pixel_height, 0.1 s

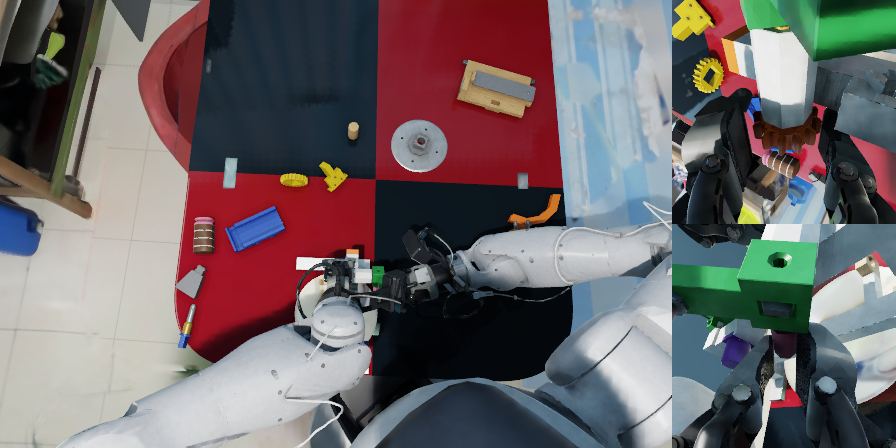R 83 871 54, -96 9 -26, -12 71 69, 13. L -1 841 90, 0 86 50, -3 50 -86, 41. Camera 994, 0 97 22, 100 0 0

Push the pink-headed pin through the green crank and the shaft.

R379294125496500500487 L337275154500500500459
